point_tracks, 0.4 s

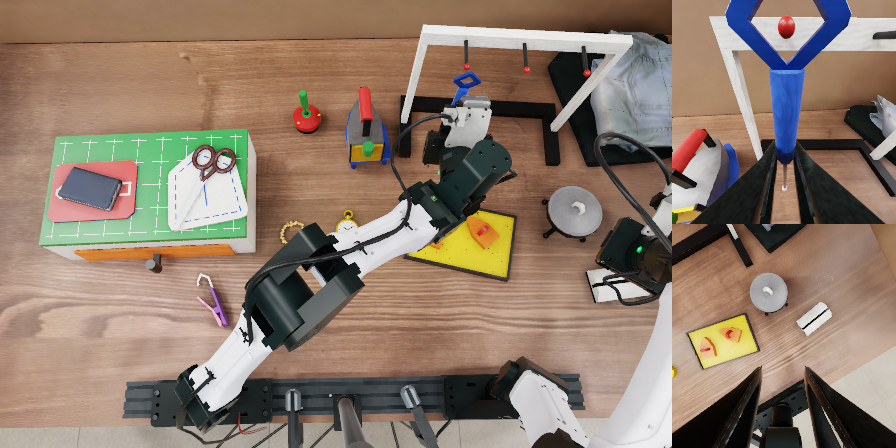R 407 46 683, 19 3 98, 85 50 -18, 42. L 201 -189 816, 8 -86 51, 100 7 -3, 16. Camera 903, 0 -32 -95
0: (662.4, 259.6, 0.565)
1: (601.3, 244.9, 0.689)
2: (642.8, 267.4, 0.678)
10: (458.0, 169.5, 0.754)
11: (464.7, 113.8, 0.815)
12: (443.6, 112.4, 0.816)

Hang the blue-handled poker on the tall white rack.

0: (662.2, 259.7, 0.565)
1: (601.1, 245.0, 0.689)
2: (642.7, 267.5, 0.678)
10: (459.8, 153.1, 0.758)
11: (460.4, 99.9, 0.822)
12: (448.7, 99.2, 0.822)
